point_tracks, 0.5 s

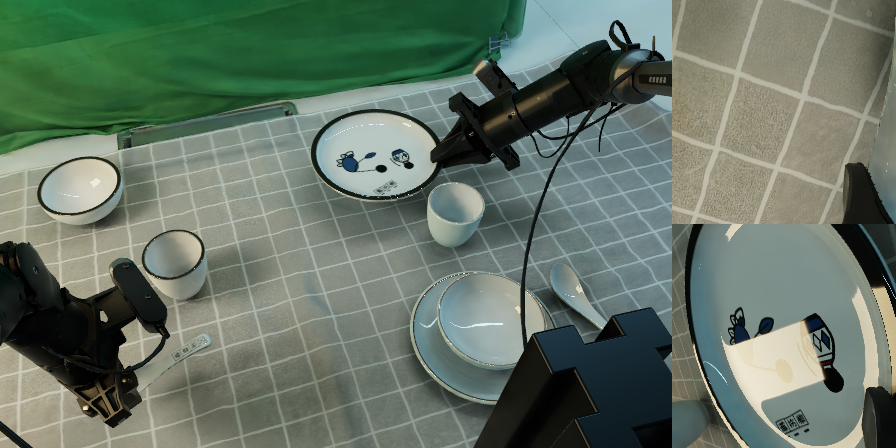R 151 -96 842, -73 38 57, 68 52 52, 9. L -229 170 631, 13 56 82, 59 62 -52, 36. Camera 661, 0 -63 -77
0: (519.1, 114.6, 0.774)
1: (436.4, 149.8, 0.835)
2: (448.6, 161.7, 0.850)
10: (62.8, 339.6, 0.533)
11: (131.1, 405.2, 0.617)
12: (109.7, 365.5, 0.645)

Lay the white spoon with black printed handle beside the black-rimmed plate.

0: (519.0, 114.7, 0.774)
1: (438.3, 151.8, 0.837)
2: (446.6, 160.0, 0.848)
10: (73.2, 334.5, 0.529)
11: (132.9, 388.1, 0.622)
12: (124.3, 374.3, 0.632)
